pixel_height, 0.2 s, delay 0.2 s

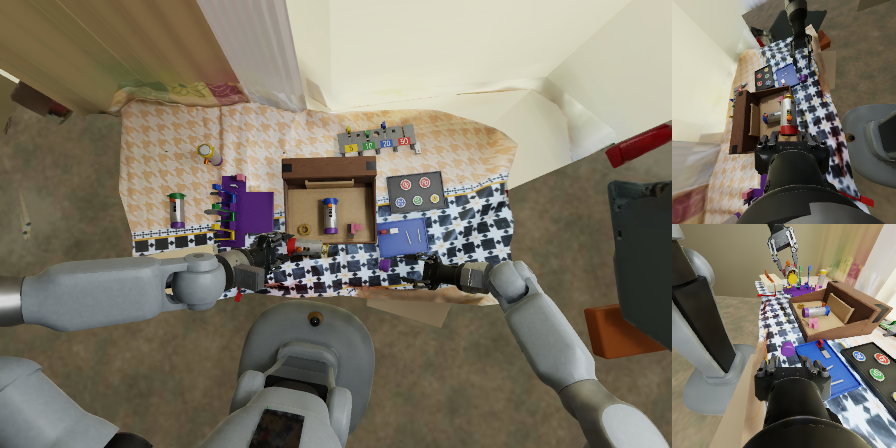R 175 1045 -9, -76 63 12, 16 0 99, 50. L -111 937 48, 49 83 27, -7 34 -94, 46. Camera 1082, 0 99 11, 100 0 0

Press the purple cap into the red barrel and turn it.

R393267031500501501501 L292245146500500500454
